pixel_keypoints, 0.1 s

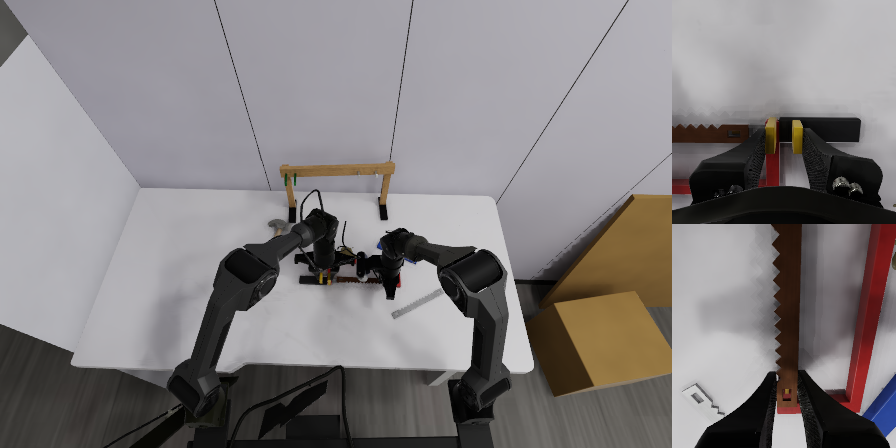R 145 163 1064, 0 53 85, 4 -85 53, 17. L -31 147 1061, 0 69 73, -100 -3 3, 32. Camera 1015, -1 -53 -85

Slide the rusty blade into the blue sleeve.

R571552484564585490563575481 L488537504481577503496578503
